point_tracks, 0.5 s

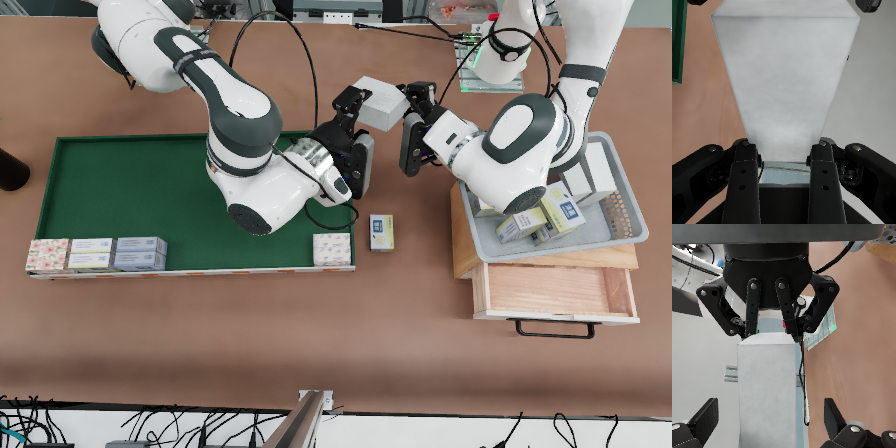R 62 -225 799, 57 -61 56, -2 67 74, 88. L 136 -266 832, -46 -66 60, -2 -66 -75, 34. Camera 1071, 0 -32 -95
0: (332.8, 141.1, 0.732)
1: (369.3, 86.9, 0.759)
2: (365.0, 134.3, 0.839)
10: (436.4, 126.1, 0.760)
11: (402.6, 84.7, 0.811)
12: (400.0, 108.1, 0.852)

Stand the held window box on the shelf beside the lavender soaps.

0: (333.8, 139.8, 0.733)
1: (370.2, 85.7, 0.760)
2: (365.8, 133.2, 0.841)
10: (436.3, 126.1, 0.760)
11: (401.7, 92.3, 0.824)
12: (400.8, 100.9, 0.839)
